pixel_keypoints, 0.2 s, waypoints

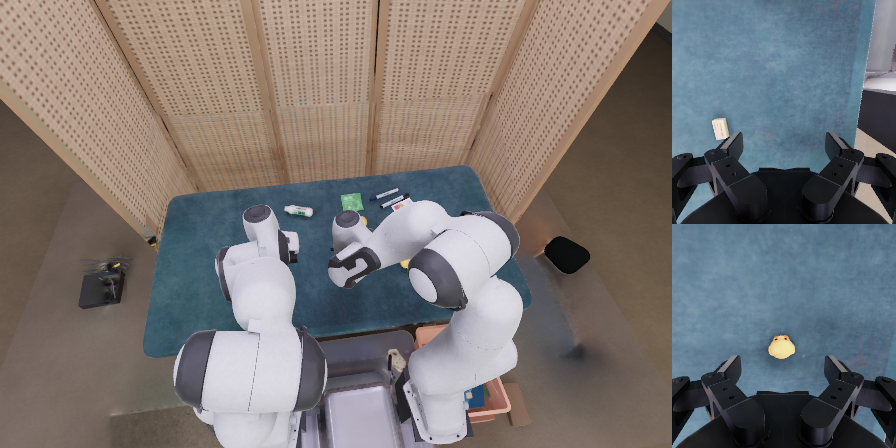R 40 170 1247, 3 57 82, 13 81 -57, 85. L -191 160 1145, 2 57 82, 13 81 -57, 85. Camera 1198, -2 -57 -82

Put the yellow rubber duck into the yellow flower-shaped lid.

R511547504509552503512591503 L436545500443594500442552500
